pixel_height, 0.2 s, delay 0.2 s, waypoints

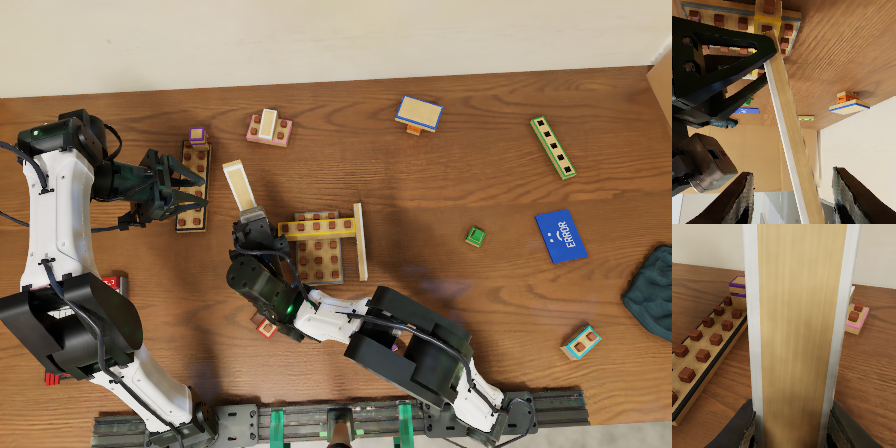R -169 790 310, -30 27 91, 95 1 31, 31. L -241 686 319, 73 66 15, -25 6 97, 40. Camera 911, -1 94 35, 100 1 0

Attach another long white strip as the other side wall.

R255223112505501496469 L210195207487498497499
